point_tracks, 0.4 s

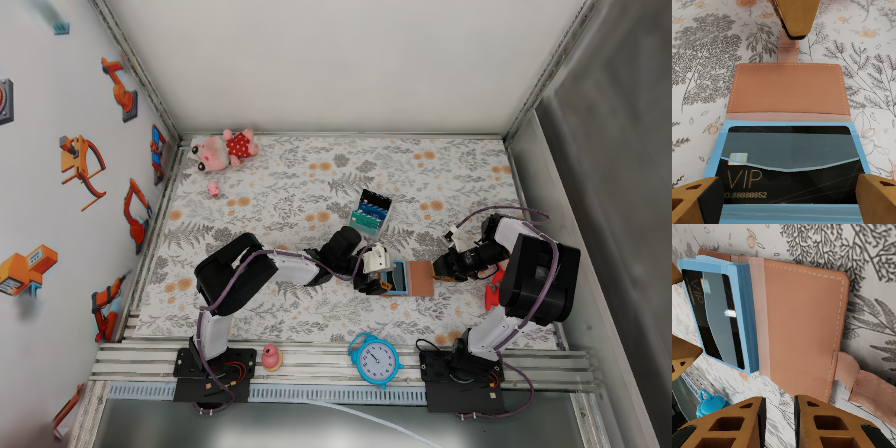R 269 138 945, -68 43 60, 73 34 59, 14. L 137 135 957, 87 24 44, 1 87 -49, 65. Camera 946, -1 -48 -87
0: (476.5, 258.8, 0.874)
1: (432.1, 273.7, 0.935)
2: (439.3, 276.9, 0.955)
10: (348.9, 265.3, 0.905)
11: (387.5, 288.4, 0.936)
12: (385.0, 259.1, 0.978)

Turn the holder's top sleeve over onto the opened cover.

0: (463.9, 260.0, 0.887)
1: (420.1, 271.7, 0.951)
2: (426.8, 274.6, 0.971)
10: (345.6, 268.2, 0.922)
11: (383.6, 291.2, 0.953)
12: (381.4, 262.0, 0.996)
